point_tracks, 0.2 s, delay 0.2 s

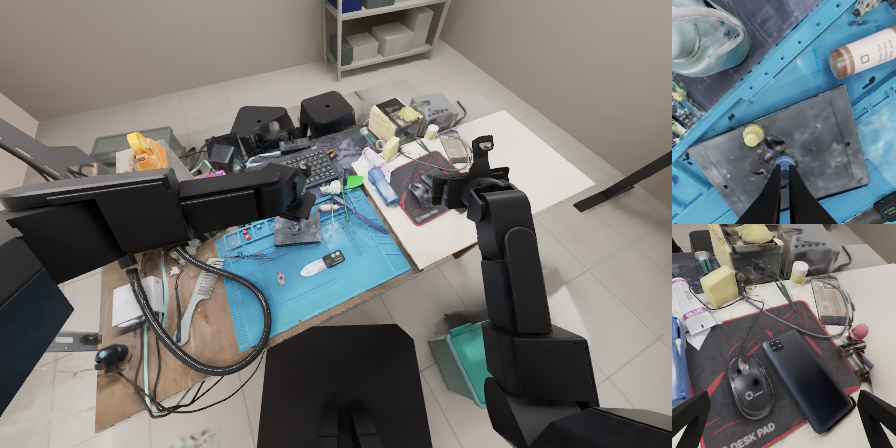R 282 -106 525, 6 -47 88, 99 -10 -12, 99. L -102 -15 603, 2 43 90, 96 26 -14, 5. Base. Camera 565, 0 -48 -87
0: (483.5, 197.7, 0.419)
1: (430.5, 181.7, 0.532)
2: (484.4, 175.4, 0.517)
10: (288.4, 193.5, 0.494)
11: (302.3, 219.6, 0.601)
12: (293.5, 217.2, 0.604)
base: (0.000, 0.000, 0.000)

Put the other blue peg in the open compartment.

0: (483.4, 197.6, 0.419)
1: (430.4, 181.6, 0.532)
2: (484.3, 175.3, 0.517)
10: (262.0, 193.4, 0.477)
11: (279.9, 219.1, 0.586)
12: (271.7, 217.3, 0.588)
base: (0.000, 0.000, -0.001)
